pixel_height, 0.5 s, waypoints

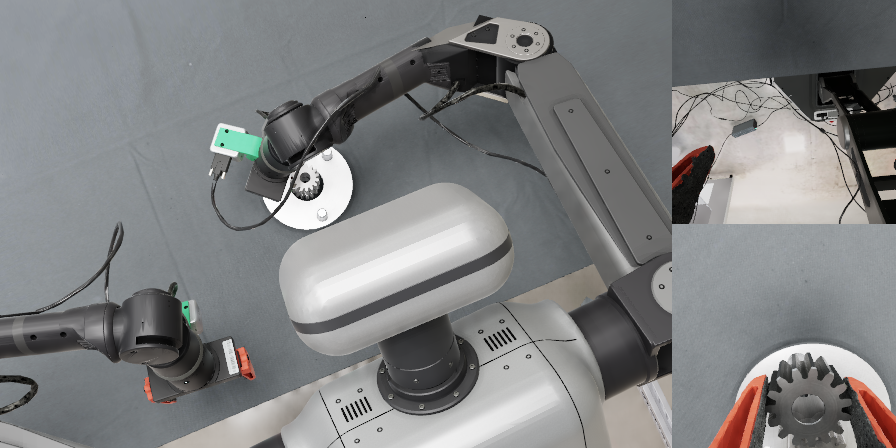R -96 1244 305, -24 97 7, 29 0 96, 42. L -159 1150 -2, 15 96 -25, 95 -7 30, 97. Camera 1316, 0 98 18, 100 0 0

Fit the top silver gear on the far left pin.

R269173063500500500486 L211388166
